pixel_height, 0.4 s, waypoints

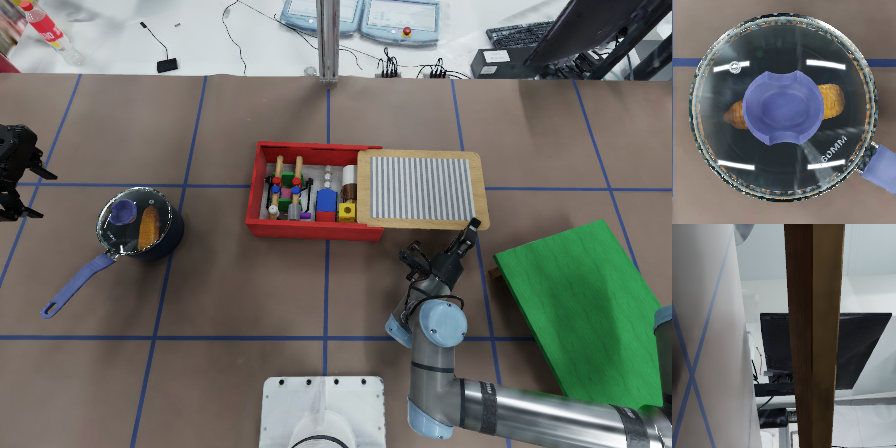R 337 698 269, 61 -2 79, 3 -100 -5, 7. L -551 550 266, 0 100 0, 0 0 -100, 76. Camera 788, 1 93 36, 100 -1 0

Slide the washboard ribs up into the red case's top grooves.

R465225086499500502493 L044196238
